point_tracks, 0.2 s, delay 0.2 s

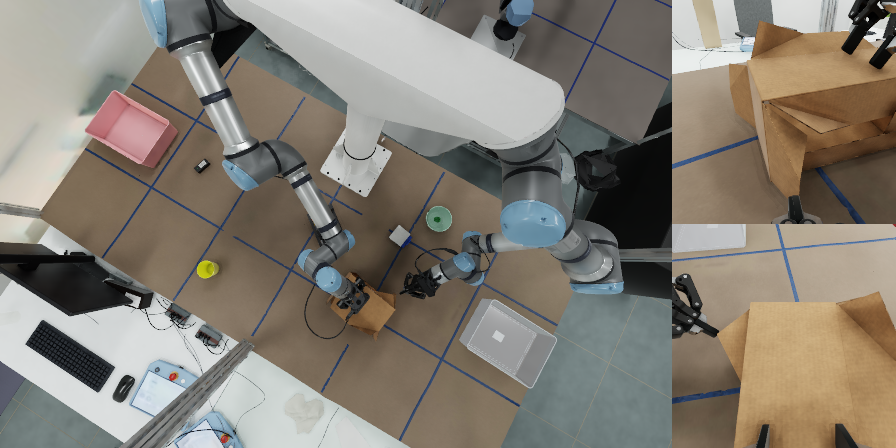R 88 304 1181, 38 42 82, -64 77 -9, 59. L 294 302 1258, -67 51 54, -55 -83 10, 0. Camera 1362, 0 -12 -99
0: (347.2, 290.7, 1.082)
1: (363.3, 289.7, 1.184)
2: (351.3, 304.8, 1.177)
10: (425.2, 281.3, 1.193)
11: (401.2, 290.2, 1.259)
12: (403.8, 294.1, 1.257)

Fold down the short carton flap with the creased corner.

0: (347.3, 290.8, 1.081)
1: (363.3, 289.7, 1.184)
2: (351.3, 304.9, 1.177)
10: (417.7, 286.1, 1.209)
11: (393.5, 294.1, 1.272)
12: (395.9, 298.1, 1.270)
